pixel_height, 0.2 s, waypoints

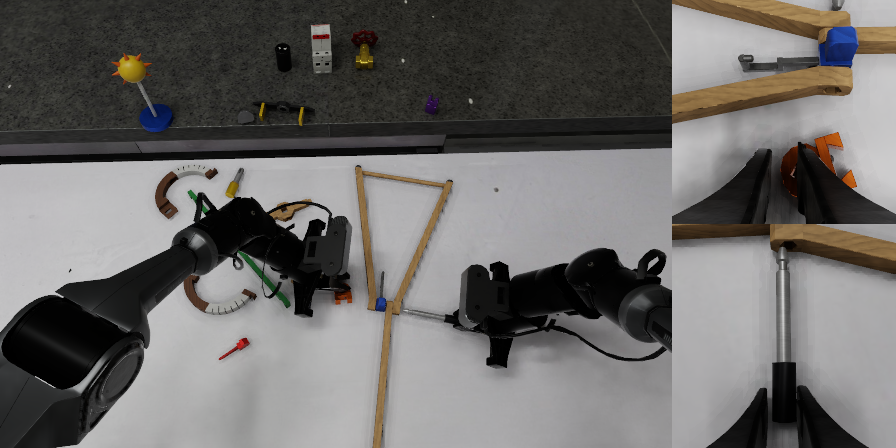R 196 694 208, -50 86 10, 19 0 98, 12. L 8 694 273, 64 76 -4, -12 6 -99, 14. Camera 710, 0 88 48, 100 0 0

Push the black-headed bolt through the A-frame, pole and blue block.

R462320015500500500488 L342280032500502498499
